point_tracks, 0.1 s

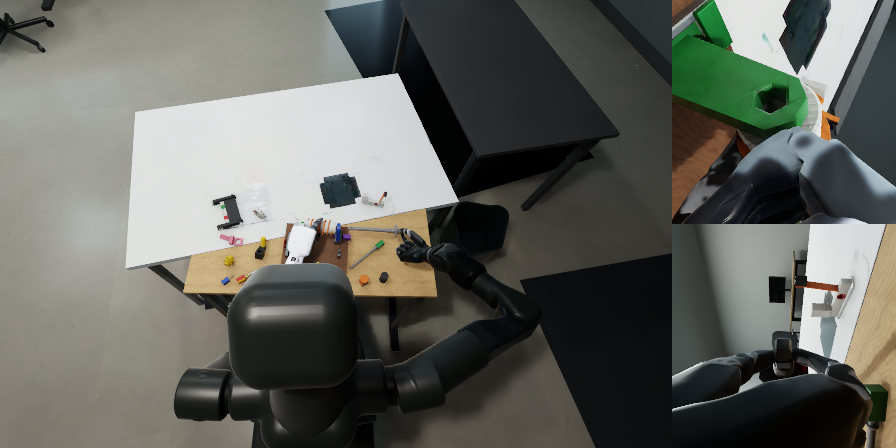R 226 23 1153, -43 -80 41, 0 45 89, 11, tips -22 110 162, -23 143 179, -27 98 112, -46 102 113, -63 103 107. L -57 14 1164, 67 -27 69, 19 -83 -52, 53, tips 47 101 159, 49 175 163, 42 111 102, 62 113 95, 77 117 89. Camera 1125, 2 -47 -88
0: (420.2, 260.2, 1.105)
1: (402.3, 228.7, 1.140)
2: (400.8, 232.6, 1.167)
3: (-0.022, 0.110, 0.162)
4: (-0.023, 0.143, 0.179)
5: (-0.027, 0.098, 0.112)
6: (-0.046, 0.102, 0.113)
7: (-0.063, 0.103, 0.107)
10: (293.4, 238.5, 1.081)
11: (321.3, 219.1, 1.145)
12: (317.8, 236.5, 1.183)
13: (0.047, 0.101, 0.159)
14: (0.049, 0.175, 0.163)
15: (0.042, 0.111, 0.102)
16: (0.062, 0.113, 0.095)
17: (0.077, 0.117, 0.089)

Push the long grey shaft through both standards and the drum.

0: (414.9, 261.1, 1.107)
1: (396.9, 230.3, 1.147)
2: (395.9, 232.9, 1.165)
10: (293.4, 238.5, 1.081)
11: (320.1, 225.1, 1.158)
12: (318.9, 230.7, 1.170)
13: (0.047, 0.100, 0.159)
14: (0.049, 0.174, 0.163)
